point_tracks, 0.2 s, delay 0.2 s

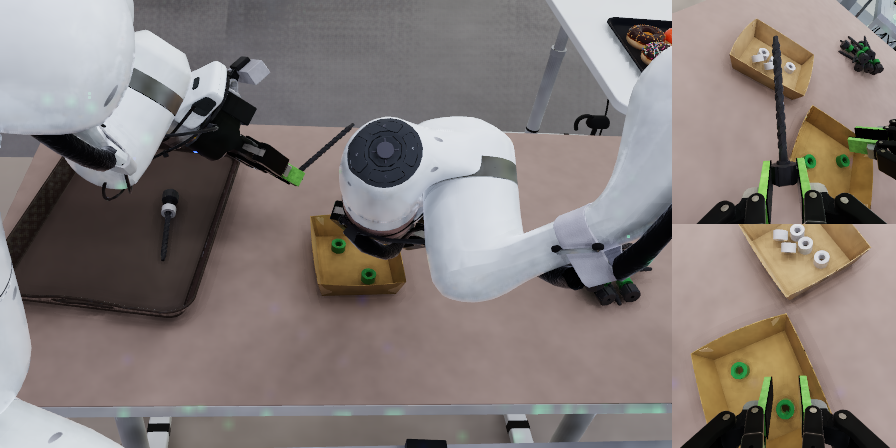R 63 21 938, 4 27 96, 95 28 -12, 28. L -69 -73 980, 74 41 54, 51 19 -84, 25. Camera 709, 8 -73 -67
0: (382.2, 215.4, 0.823)
1: (363.7, 234.2, 0.941)
2: (396.1, 243.6, 0.935)
10: (222.9, 136.7, 0.915)
11: (296.6, 177.1, 0.961)
12: (282.9, 173.2, 0.999)

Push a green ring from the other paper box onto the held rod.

0: (373.2, 225.9, 0.813)
1: (359.3, 240.1, 0.933)
2: (392.0, 248.8, 0.926)
10: (222.9, 136.7, 0.915)
11: (292.7, 175.9, 0.971)
12: (286.6, 174.2, 0.988)
